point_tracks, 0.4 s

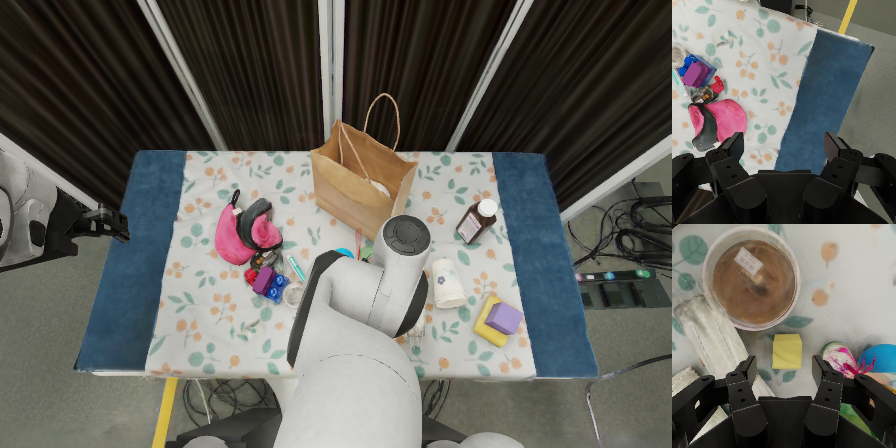R 115 142 821, 4 39 92, -89 -41 21, 56. L -405 33 616, 2 38 92, -97 24 -8, 80. Camera 882, -2 -39 -92
0: (391.8, 272.4, 0.711)
1: (401.7, 293.9, 0.813)
2: (371.3, 279.0, 0.829)
10: (44.8, 214.6, 0.505)
11: (68.9, 250.4, 0.612)
12: (128.5, 235.9, 0.620)

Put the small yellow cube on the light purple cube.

0: (391.9, 273.3, 0.710)
1: (401.2, 294.7, 0.813)
2: (370.7, 279.6, 0.828)
10: (44.8, 214.6, 0.505)
11: (68.9, 250.3, 0.612)
12: (128.4, 235.8, 0.620)
